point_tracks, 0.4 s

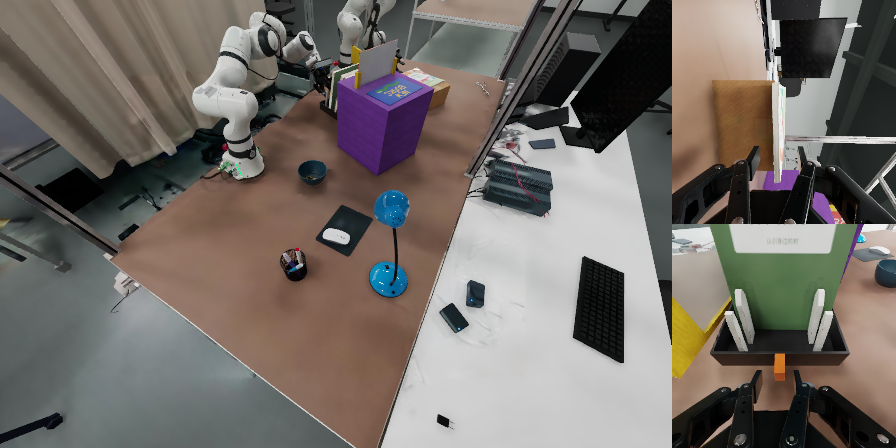R -41 -789 1499, 44 86 25, -77 51 -38, 45. L 454 -1064 1666, 58 67 -47, 1 -58 -82, 53. Camera 861, -1 -59 -81
0: (320.5, 76.0, 1.469)
1: (333.5, 94.2, 1.511)
2: (325.2, 97.4, 1.487)
10: (390.4, 62.0, 1.722)
11: (403.6, 62.5, 1.637)
12: (401.1, 74.1, 1.696)

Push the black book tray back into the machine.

0: (321.7, 78.3, 1.469)
1: (334.8, 96.3, 1.510)
2: (326.4, 99.7, 1.487)
10: (393.9, 65.0, 1.717)
11: (407.5, 65.0, 1.630)
12: (405.1, 76.7, 1.689)
